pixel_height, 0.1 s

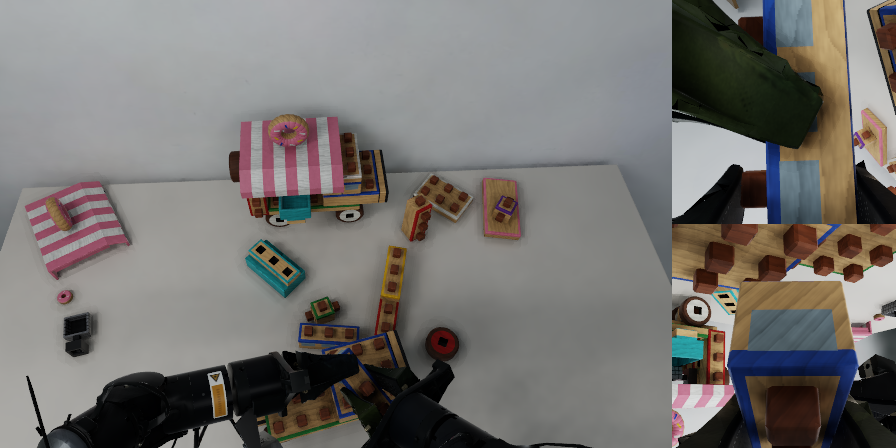R 31 602 158, -59 58 57, -71 -4 -70, 31. L 4 591 180, 92 26 29, -34 89 30, 43. Camera 800, 0 84 54, 100 0 0

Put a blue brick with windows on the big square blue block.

R363386199499501501469 L340366209500500500514
